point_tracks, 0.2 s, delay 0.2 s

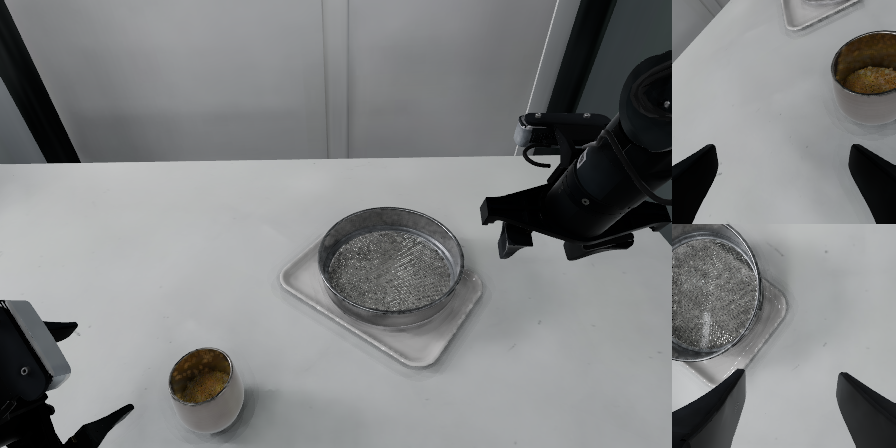R 220 23 461, 0 48 88, 100 4 -2, 63. L -252 152 439, 32 -2 95, 66 73 -20, 100. Camera 488, -2 -76 -65
0: (601.5, 182.6, 0.356)
1: (501.3, 243.7, 0.462)
2: (579.5, 247.2, 0.460)
10: (-47.3, 428.6, 0.325)
11: (121.8, 421.0, 0.427)
12: (58.7, 327.7, 0.451)

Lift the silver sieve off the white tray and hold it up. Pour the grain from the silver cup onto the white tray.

0: (528.7, 162.8, 0.436)
1: (465.5, 234.1, 0.531)
2: (526.5, 234.4, 0.529)
10: (-22.3, 419.3, 0.342)
11: (143.9, 429.7, 0.423)
12: (99.1, 329.9, 0.467)
